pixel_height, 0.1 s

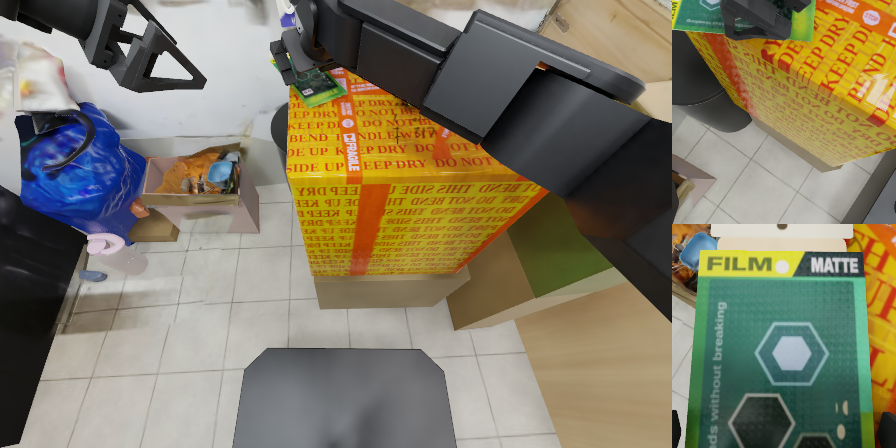R -56 313 523, -29 81 50, 86 0 51, 90. L -198 196 352, 54 74 40, 59 1 -81, 99. Base. Camera 327, 0 87 50, 100 0 0

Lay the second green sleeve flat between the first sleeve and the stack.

R309072013497501498499 L180060131500500500500 B500500500
